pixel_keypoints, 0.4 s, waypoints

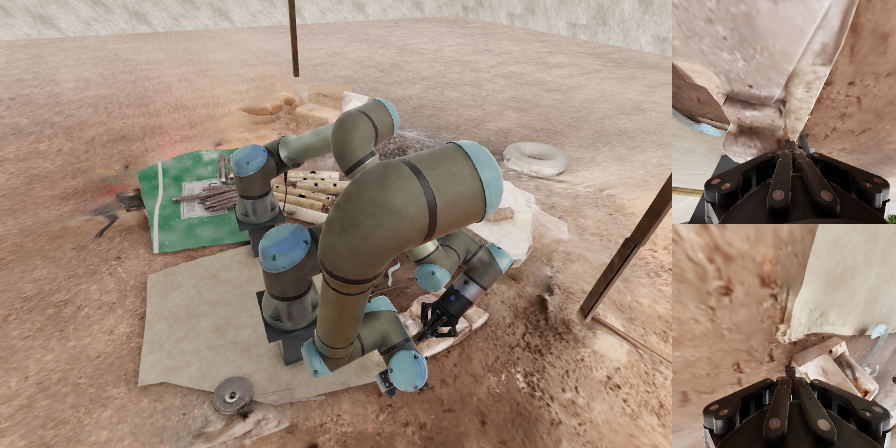R 211 386 962, 23 32 92, -44 -80 40, 0. L 241 319 975, -60 78 19, 55 57 -61, 0. Camera 732, 0 -80 -60

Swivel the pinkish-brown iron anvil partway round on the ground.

R571705508575707507571697507 L612619505587671503580660508
